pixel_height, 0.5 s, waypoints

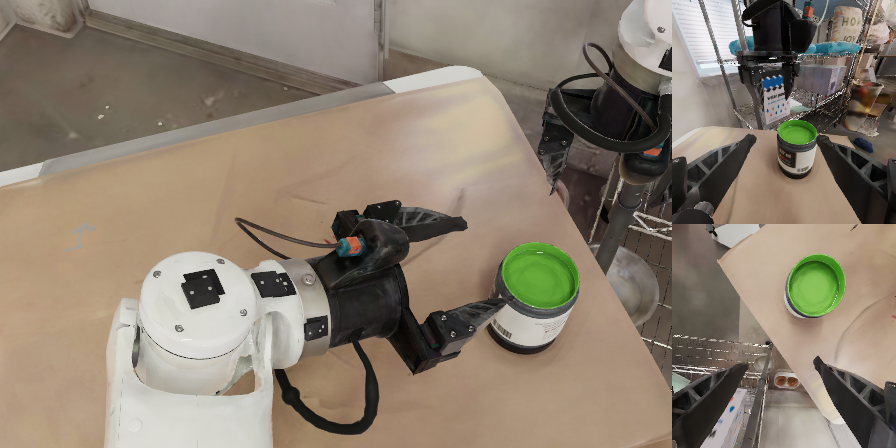R 242 611 450, 0 100 0, -96 0 26, 80. L 114 605 365, 87 30 39, 41 1 -91, 81. Camera 716, 0 83 56, 100 0 0

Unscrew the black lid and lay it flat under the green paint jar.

R603194104500500500502 L464272106499499501501
